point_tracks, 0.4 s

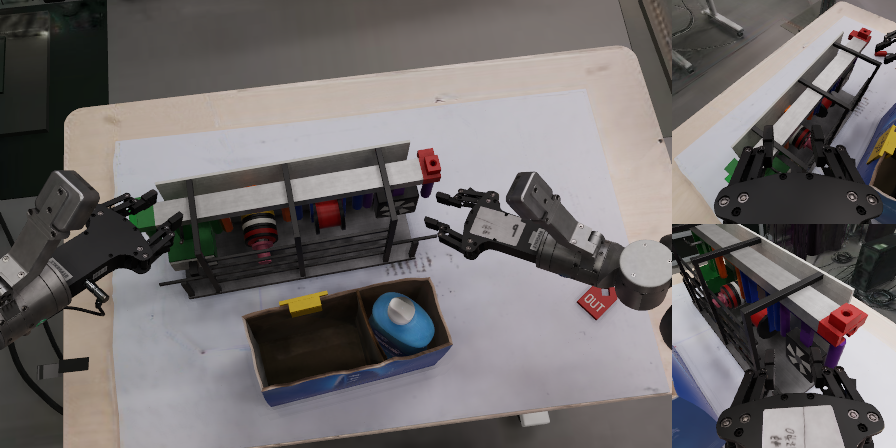R 139 -15 931, -85 -30 42, 45 -84 30, 31. L -197 -12 785, 59 -49 64, 76 61 -23, 33. Camera 1030, 0 -36 -93
0: (531.6, 241.2, 0.880)
1: (434.7, 229.0, 0.923)
2: (450.4, 196.3, 0.939)
10: (66.6, 271.4, 0.709)
11: (174.4, 228.3, 0.779)
12: (140.7, 198.9, 0.792)

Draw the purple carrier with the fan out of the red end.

0: (538.2, 232.8, 0.919)
1: (447.5, 209.8, 0.964)
2: (467.2, 181.1, 0.979)
10: (66.6, 271.3, 0.709)
11: (174.0, 227.9, 0.779)
12: (141.1, 199.2, 0.791)
